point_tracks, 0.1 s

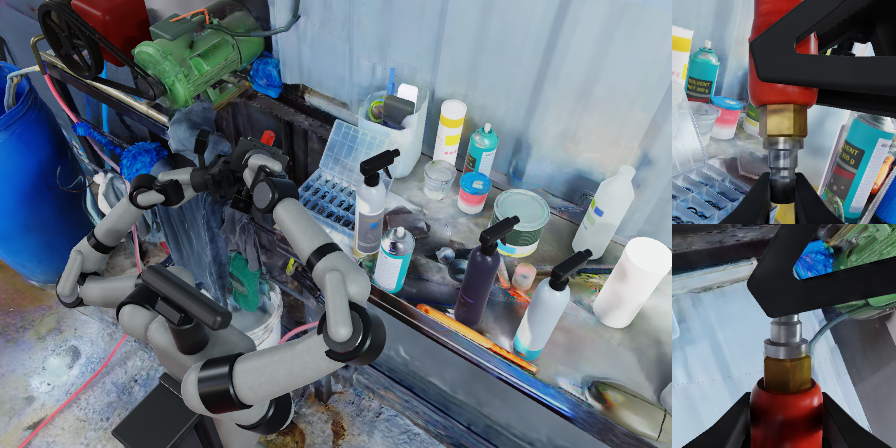R -154 -152 1228, -3 -36 93, -91 -37 -17, 27. L -176 -112 1258, 98 -12 -15, -6 57 -82, 10. Camera 1053, 0 -66 -75
0: (257.4, 167.0, 1.116)
1: (273.3, 156.2, 1.232)
2: (252.2, 147.4, 1.224)
10: (201.6, 179.5, 1.277)
11: (253.0, 175.5, 1.246)
12: (255.4, 168.6, 1.270)

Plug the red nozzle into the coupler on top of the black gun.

0: (257.2, 167.1, 1.116)
1: (267.1, 153.7, 1.230)
2: (258.1, 150.0, 1.226)
10: (201.6, 179.5, 1.277)
11: (251.4, 180.0, 1.230)
12: (256.9, 164.3, 1.286)
